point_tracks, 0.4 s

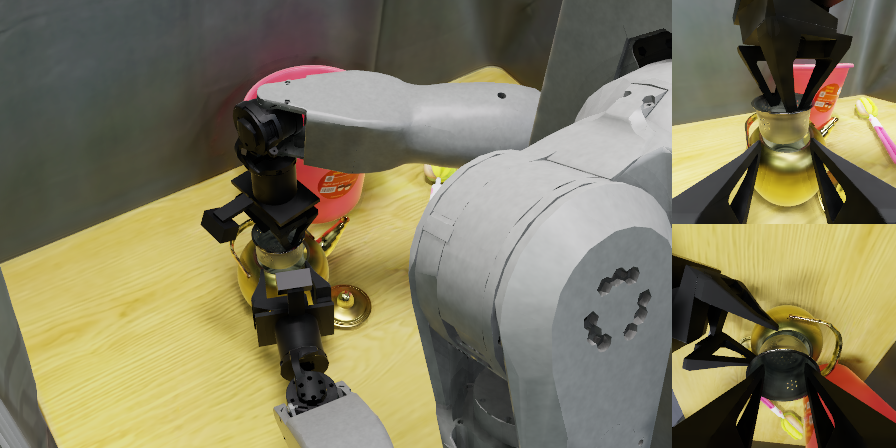R -78 15 1148, 0 66 75, -67 -56 50, 47. L -70 69 1153, -19 -72 67, 98 -14 13, 58. Camera 1014, 0 -65 -76
0: (273.7, 172.4, 1.058)
1: (294.5, 248.7, 1.131)
2: (263.5, 221.1, 1.164)
10: (299.7, 345.2, 1.073)
11: (313.5, 269.6, 1.158)
12: (257.1, 278.1, 1.148)

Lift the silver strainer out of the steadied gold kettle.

0: (276.6, 167.4, 1.052)
1: (298.5, 248.0, 1.123)
2: (258.8, 212.0, 1.163)
10: (300.2, 345.4, 1.072)
11: (314.6, 271.5, 1.160)
12: (257.2, 280.4, 1.150)
